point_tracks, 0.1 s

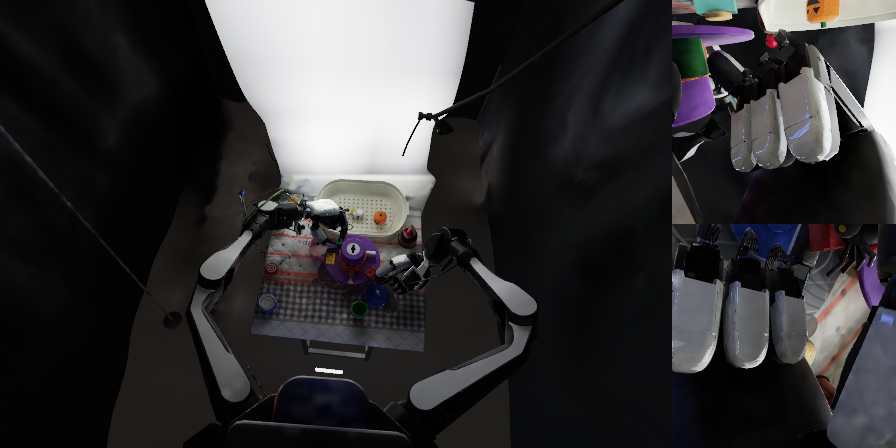R 134 160 1167, -97 -5 25, -16 -63 -76, 37, tips 35 102 72, 38 40 77, 22 74 7, 37 72 -7, 50 71 -23. L 7 53 1220, 56 82 9, 76 -55 34, 19, tips 25 -93 77, 25 -47 78, 19 -76 9, 34 -74 0, 49 -77 -18. Camera 1162, 1 -52 -86
0: (423.4, 281.7, 1.137)
1: (382.3, 283.4, 1.188)
2: (380.8, 273.2, 1.145)
3: (0.035, 0.102, 0.072)
4: (0.038, 0.040, 0.077)
5: (0.022, 0.074, 0.007)
6: (0.037, 0.072, -0.007)
7: (0.050, 0.071, -0.023)
10: (316.3, 209.0, 1.210)
11: (343.1, 237.8, 1.227)
12: (333.5, 245.0, 1.214)
13: (0.025, -0.093, 0.077)
14: (0.025, -0.047, 0.078)
15: (0.019, -0.076, 0.009)
16: (0.034, -0.074, 0.000)
17: (0.049, -0.077, -0.018)

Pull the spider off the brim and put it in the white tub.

0: (423.2, 281.6, 1.136)
1: (381.6, 280.2, 1.173)
2: (381.1, 276.7, 1.158)
10: (316.3, 209.0, 1.210)
11: (340.8, 239.5, 1.224)
12: (335.8, 243.2, 1.217)
